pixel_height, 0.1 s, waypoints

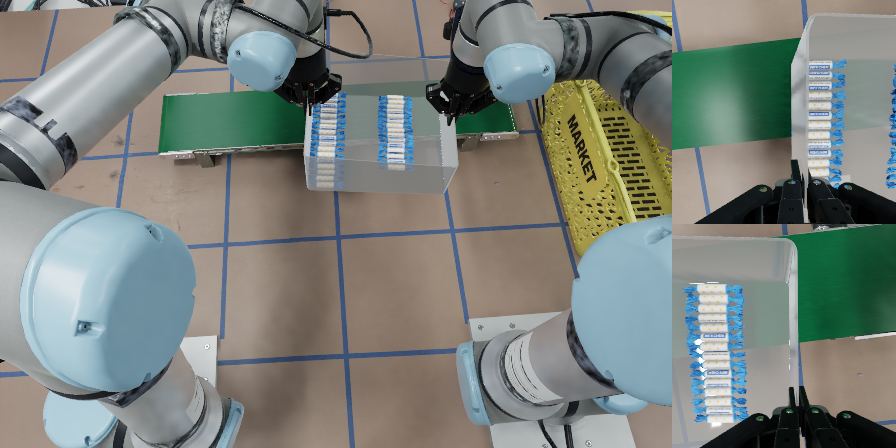R 217 720 525, 0 100 0, 100 0 -5, 4. L -58 704 538, 0 100 0, 100 0 -4, 4. Camera 897, -1 92 39, 100 1 0

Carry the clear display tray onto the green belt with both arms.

R450105178500499500496 L308096192500501500496
